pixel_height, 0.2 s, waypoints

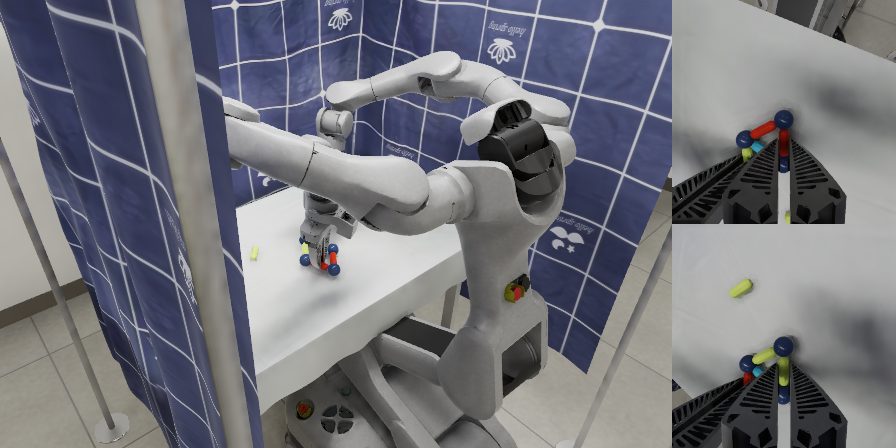R -49 862 1169, -12 95 -28, 39 31 87, 18. L -45 856 1077, -4 98 19, -45 15 -88, 16. Camera 889, 0 56 83, 100 0 0

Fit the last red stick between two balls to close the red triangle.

R319242027500500500496 L319261033500500500484
